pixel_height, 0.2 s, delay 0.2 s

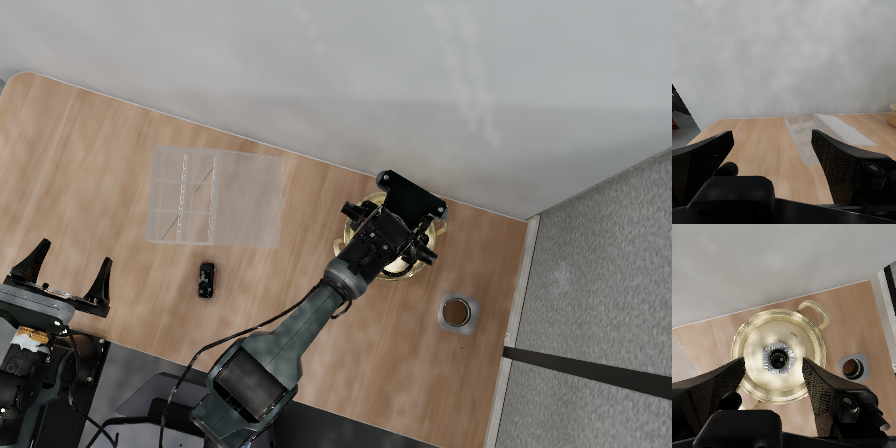R 92 996 144, 12 97 21, 85 1 -52, 71. L -430 962 95, 27 20 94, 96 4 -29, 100. Camera 1121, 0 99 15, 100 0 0

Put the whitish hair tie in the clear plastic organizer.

R392231101501500499495
